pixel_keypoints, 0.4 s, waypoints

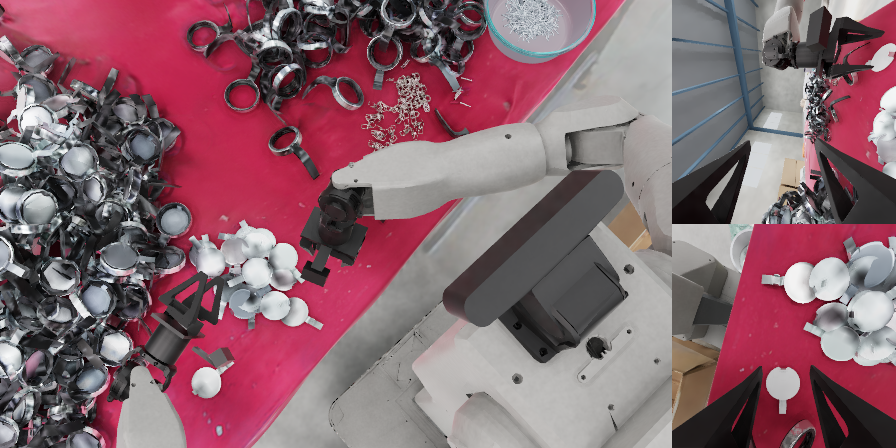R -13 58 1367, -12 51 85, -92 -37 10, 55. L -207 94 1217, 56 -83 4, 15 14 98, 76. Camera 1398, -1 -25 -97

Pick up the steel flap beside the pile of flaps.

R508481508518543507483522507 L333677500383588498365582502
